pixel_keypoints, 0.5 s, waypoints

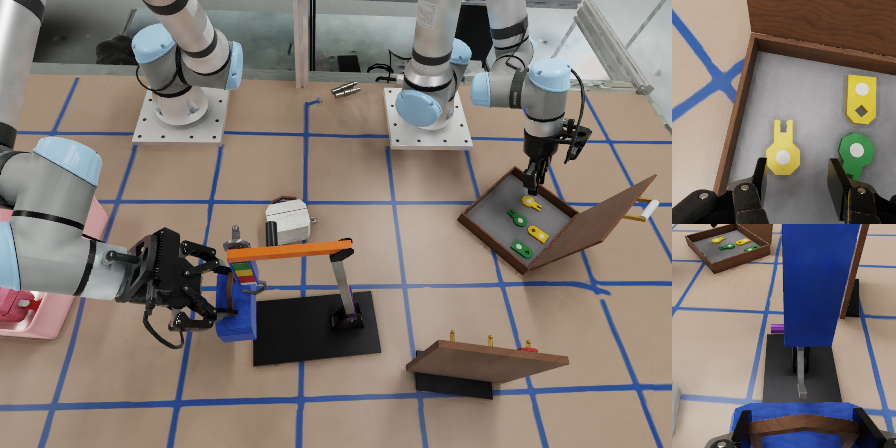R -176 117 635, 72 26 64, 12 87 -49, 71. L 523 -99 966, 28 69 66, -62 66 -43, 46. Camera 838, 6 -50 -86

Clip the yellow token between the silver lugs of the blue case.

R307587493382583479381626509 L703388512695454514704433510
